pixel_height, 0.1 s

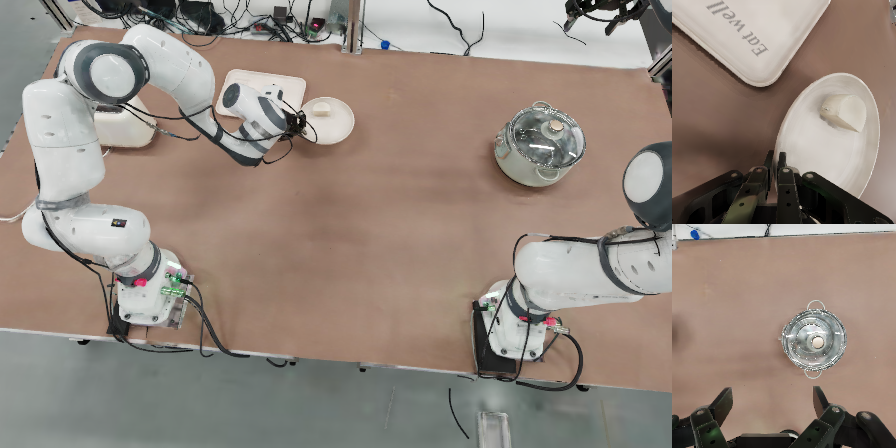R 571 591 724, 1 100 5, 100 0 -9, 85. L -94 1060 793, 46 84 29, 73 -55 41, 5. Camera 1119, 2 92 39, 100 -2 0

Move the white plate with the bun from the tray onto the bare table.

L310141057500499501495
